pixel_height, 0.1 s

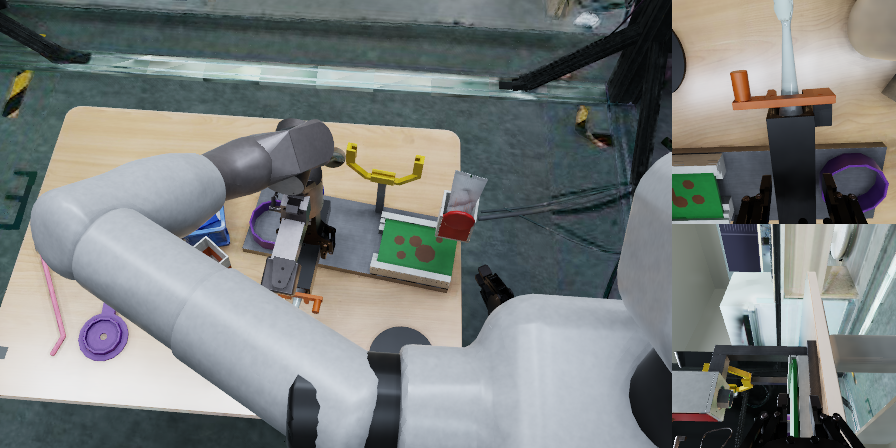R 252 1082 511, -39 0 92, 0 100 0, 20. L -46 1007 525, 1 100 1, -97 0 22, 47. Camera 1115, 0 87 49, 100 0 0

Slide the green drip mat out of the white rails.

R482277034500499500501 L313239137498501497499
